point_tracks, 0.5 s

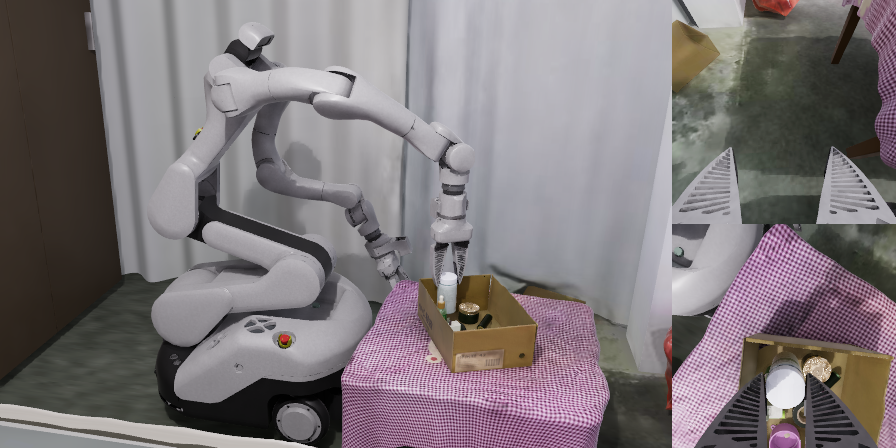R 292 144 1799, 0 94 34, 96 -9 25, 52. L 245 248 2301, 49 85 19, -25 35 -90, 119. Base. Camera 878, 0 -94 -34
0: (450.0, 236.1, 1.758)
1: (434.7, 280.4, 1.790)
2: (460.0, 277.3, 1.808)
10: (392.3, 268.0, 2.277)
11: (406.0, 307.5, 2.238)
12: (412.4, 289.0, 2.363)
base: (0.000, 0.000, 0.000)

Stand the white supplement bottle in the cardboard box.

0: (449.7, 243.3, 1.768)
1: (435.7, 287.0, 1.801)
2: (458.4, 284.1, 1.818)
10: (392.3, 268.0, 2.277)
11: (406.1, 307.5, 2.238)
12: (412.5, 289.0, 2.363)
